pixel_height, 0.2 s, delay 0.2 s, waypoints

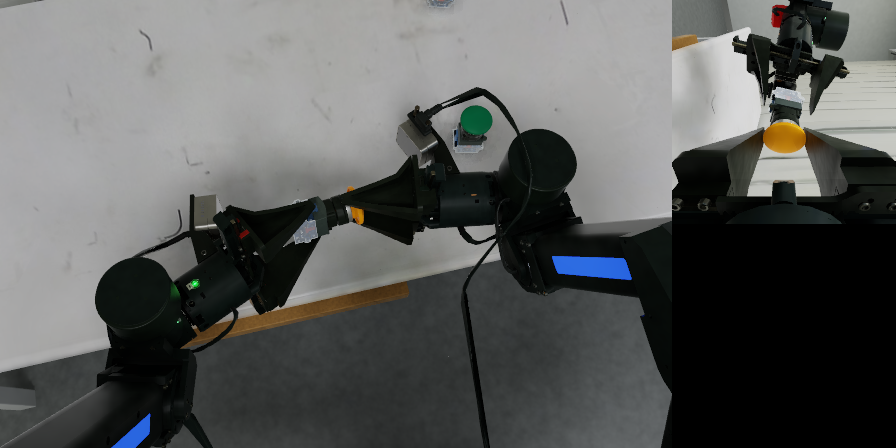R 18 633 217, -100 1 -6, -1 -100 3, 41. L -29 626 194, 79 10 61, 7 97 -25, 56. Camera 817, 0 95 30, 100 0 0

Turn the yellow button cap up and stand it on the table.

R351207186510506492459 L278245191499500499516
